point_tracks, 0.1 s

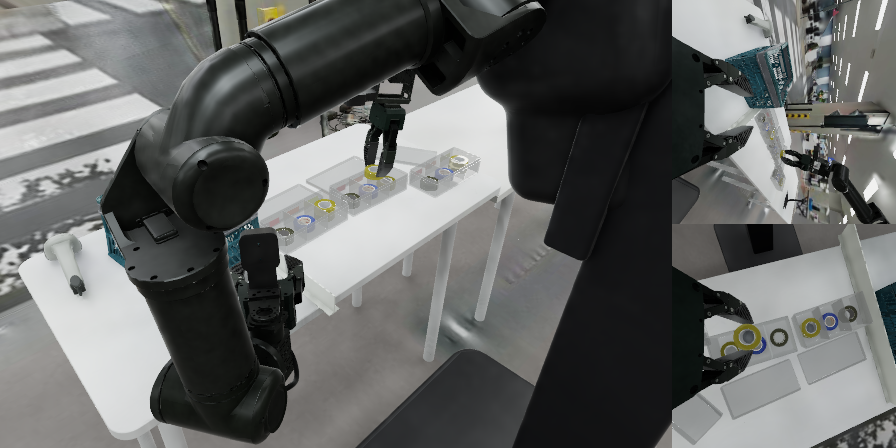R 103 -143 1272, -16 85 50, -41 -52 75, 54. L -118 68 831, -15 -34 93, 99 -10 12, 61. Camera 709, 0 -82 -58
0: (385.1, 126.1, 1.212)
1: (382.2, 175.9, 1.244)
2: (368.7, 163.6, 1.299)
10: (267.9, 297.2, 0.719)
11: (290.4, 261.3, 0.836)
12: (243.1, 266.4, 0.826)

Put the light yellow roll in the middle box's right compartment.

0: (394.7, 120.0, 1.260)
1: (392.0, 167.0, 1.298)
2: (379.3, 158.0, 1.341)
10: (267.9, 297.0, 0.719)
11: (290.3, 261.2, 0.836)
12: (243.2, 266.3, 0.826)
